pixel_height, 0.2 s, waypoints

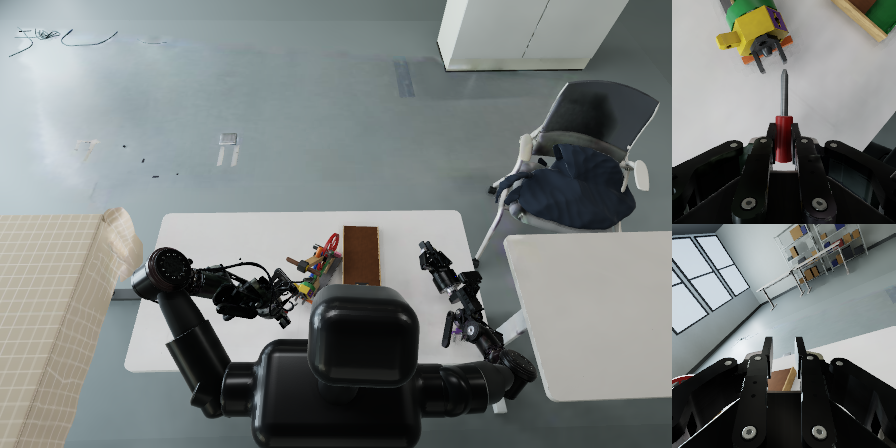R 318 1097 627, -36 0 93, 81 50 31, 24. L -148 1136 403, 17 97 17, 63 2 -78, 16. Camera 1267, 1 84 54, 100 -2 0

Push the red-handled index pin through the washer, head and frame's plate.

R425245170500500500499 L286314125501472497484
